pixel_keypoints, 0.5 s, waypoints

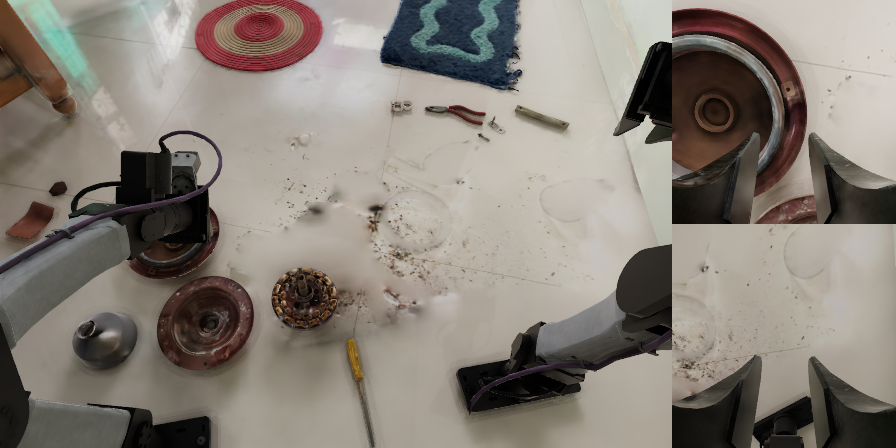R 436 -137 539, 21 0 98, 92 33 -20, 38. L -268 9 726, 4 -12 99, 100 3 -4, 39. Camera 704, 0 -53 -85

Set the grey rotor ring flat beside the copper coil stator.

R856320500776350501823369499 L340529557377512549353510546
